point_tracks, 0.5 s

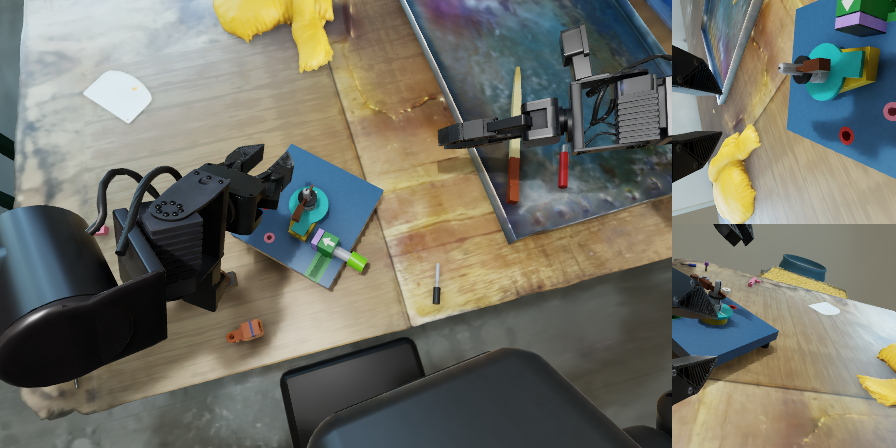R 187 -142 615, -87 6 49, 49 -4 87, 35. L -96 -98 546, 23 -50 83, -94 -32 7, 34. Camera 709, 0 -32 -95
0: (528.7, 125.6, 0.556)
1: (444.2, 136.1, 0.591)
2: (451.4, 141.6, 0.639)
10: (234.1, 193.4, 0.446)
11: (254.7, 152.7, 0.548)
12: (288.5, 163.9, 0.544)

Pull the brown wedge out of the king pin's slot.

0: (528.7, 125.7, 0.556)
1: (444.1, 136.2, 0.591)
2: (451.5, 141.7, 0.639)
10: (228.3, 176.2, 0.488)
11: (224.7, 173.0, 0.603)
12: (257.7, 180.0, 0.610)
